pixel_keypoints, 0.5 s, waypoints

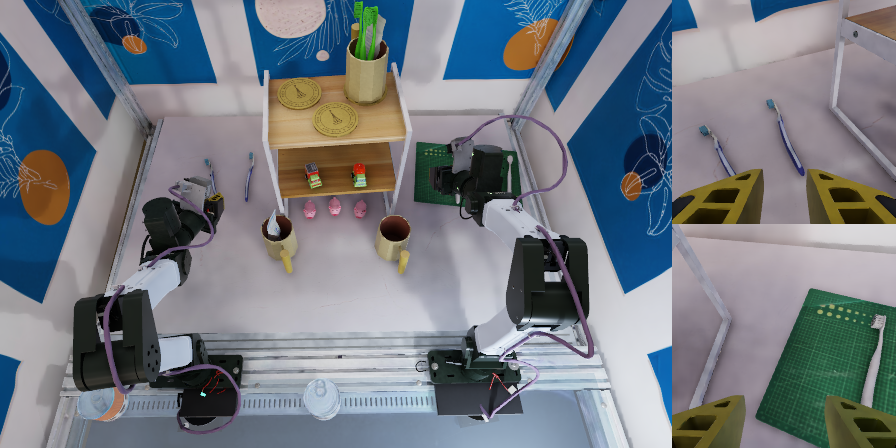R 272 -134 1002, -24 -41 88, 97 -16 18, 40. L -297 -68 956, 28 -64 71, 95 30 -9, 20. Camera 960, -1 -50 -87

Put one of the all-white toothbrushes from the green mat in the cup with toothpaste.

R638400518609409533628409527 L350507500386463499369453500
